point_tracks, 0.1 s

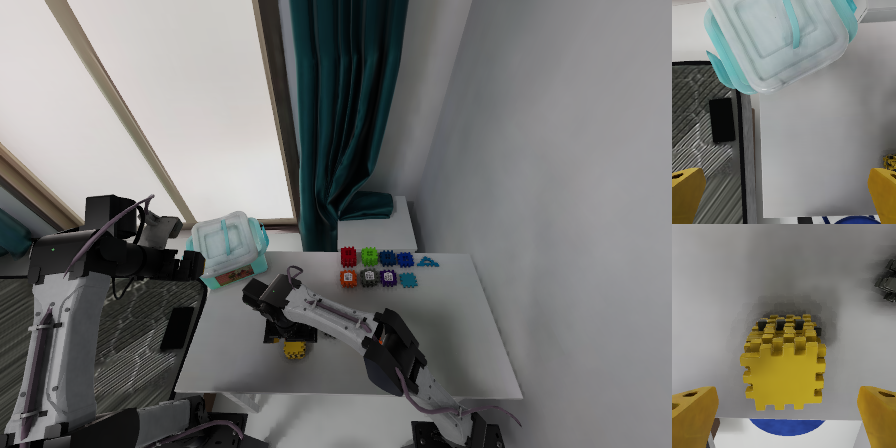R -116 307 742, 0 67 74, 100 -1 1, 78. L -363 93 618, 2 22 98, 100 5 -3, 94. Camera 840, -1 -67 -75
0: (287.3, 319.2, 0.653)
1: (275.2, 337.6, 0.742)
2: (311.5, 337.1, 0.743)
10: (136.1, 260.5, 0.501)
11: (199.8, 266.4, 0.616)
12: (150.2, 263.7, 0.620)

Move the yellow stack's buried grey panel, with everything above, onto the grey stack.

0: (286.0, 322.0, 0.651)
1: (273.8, 340.3, 0.740)
2: (310.8, 339.4, 0.741)
10: (136.0, 260.5, 0.501)
11: (199.8, 266.4, 0.616)
12: (150.2, 263.7, 0.620)
